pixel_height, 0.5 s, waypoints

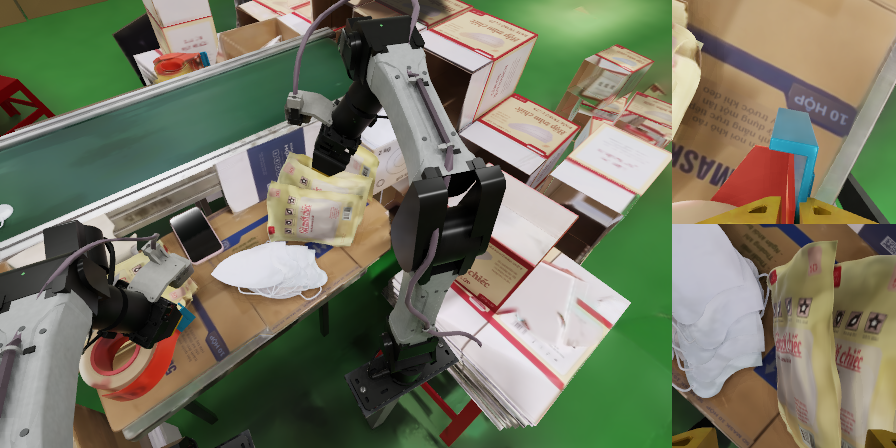R -22 449 487, -47 88 8, 16 -1 99, 50. L -271 573 233, 17 94 28, 90 -4 -43, 4. Camera 726, 1 80 60, 100 -1 0

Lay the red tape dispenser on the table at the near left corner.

R326159264498499496501 L186341084486520512496
